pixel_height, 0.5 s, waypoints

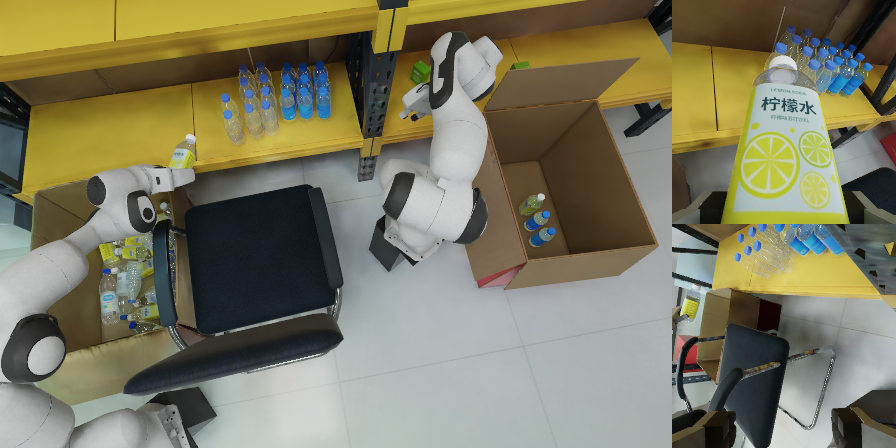R 221 978 700, -66 71 -25, 62 70 37, 55. L -489 1064 554, 32 76 57, 94 -31 -13, 56. Camera 1734, 0 94 34, 100 0 0

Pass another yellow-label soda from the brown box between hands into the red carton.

R364114843520468517502 L228157762550556501460
